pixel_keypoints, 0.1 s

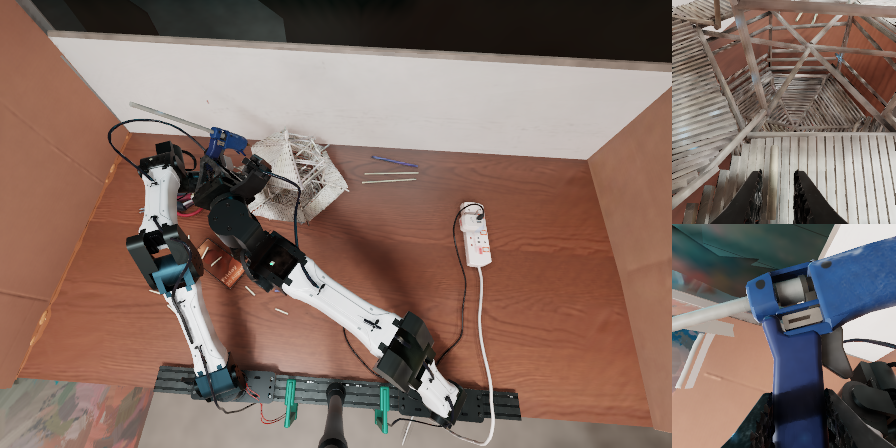R -237 -111 598, -48 -82 32, 31 18 93, 23. L -266 -123 900, 83 -9 56, 35 85 -39, 13. Camera 914, 0 -40 -92

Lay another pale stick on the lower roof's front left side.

R399489496371409515378415479 L347441460395443468393432463
